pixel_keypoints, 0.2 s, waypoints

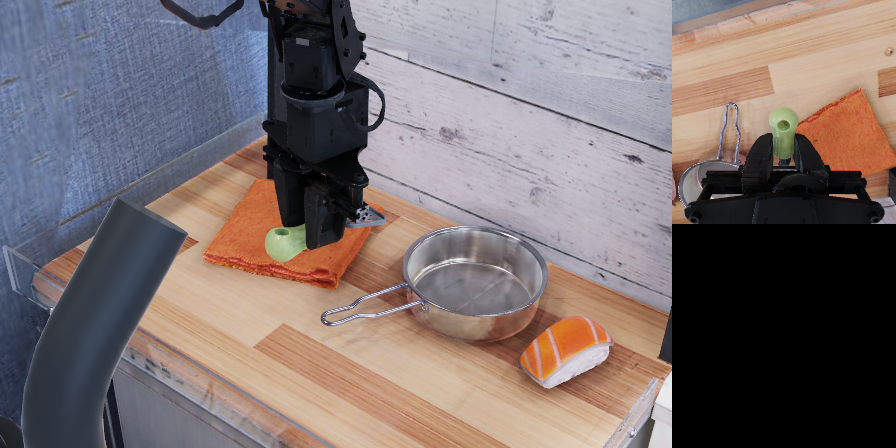R -16 -2 655, -1 83 55, -62 -44 65, 18. Camera 445, 0 -81 -59

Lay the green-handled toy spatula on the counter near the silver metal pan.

R519300410526574429507550414
